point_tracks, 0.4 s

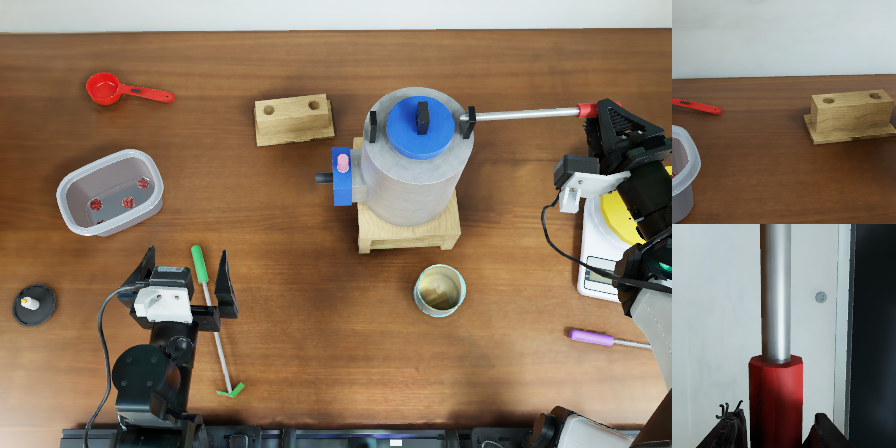R 337 -139 710, -32 -88 34, -1 -36 -93, 17. L -198 46 747, 3 -89 46, 100 2 -2, 95. Camera 898, -1 -35 -94
0: (650.0, 196.4, 0.669)
1: (595.5, 122.1, 0.728)
2: (608.1, 106.3, 0.693)
10: (173.4, 347.4, 0.691)
11: (230.9, 259.5, 0.746)
12: (144.9, 257.6, 0.748)

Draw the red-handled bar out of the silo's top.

0: (663.5, 196.2, 0.668)
1: (611.0, 118.5, 0.719)
2: (618.1, 109.9, 0.701)
10: (173.3, 347.4, 0.691)
11: (230.9, 259.4, 0.746)
12: (144.9, 257.5, 0.748)
